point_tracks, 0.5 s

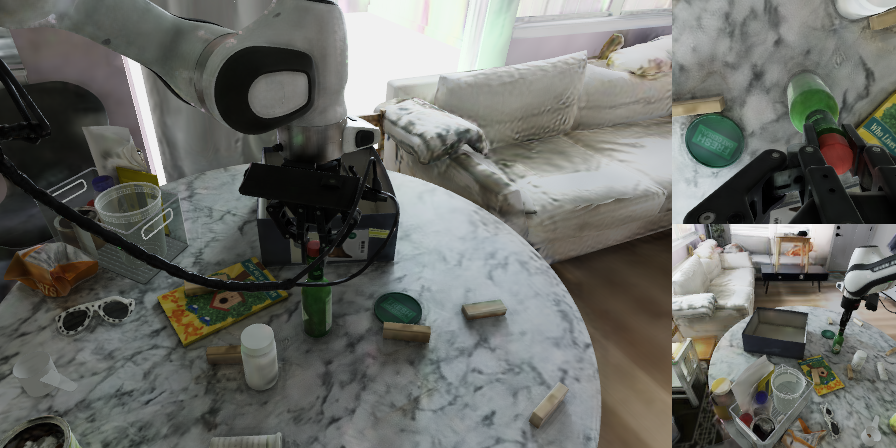R -32 48 653, -1 84 54, -97 -15 21, 24. Camera 576, 2 -81 -58
0: (312.9, 185.3, 0.588)
1: (328.7, 258.6, 0.648)
2: (300.6, 253.9, 0.657)

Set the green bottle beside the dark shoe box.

0: (314.8, 186.6, 0.589)
1: (321.4, 256.8, 0.656)
2: (308.6, 254.6, 0.659)
